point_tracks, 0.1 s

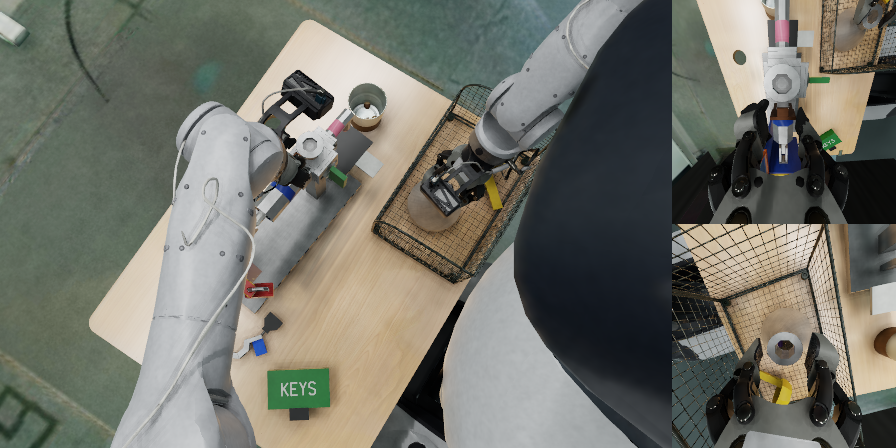R 198 -55 1034, -37 49 79, -63 -76 17, 61. L -66 -94 850, 21 -6 98, 78 61 -13, 33. Camera 1107, 0 -20 -98
0: (477.8, 157.4, 0.939)
1: (455.7, 210.9, 1.027)
2: (427.1, 178.7, 1.041)
10: (267.4, 159.4, 0.733)
11: (306.4, 173.8, 0.847)
12: (279.9, 153.2, 0.853)

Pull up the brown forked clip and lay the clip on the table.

0: (477.9, 157.4, 0.939)
1: (455.8, 211.1, 1.027)
2: (427.0, 178.6, 1.041)
10: (266.2, 154.1, 0.712)
11: (298.1, 162.6, 0.827)
12: (287.9, 154.7, 0.830)
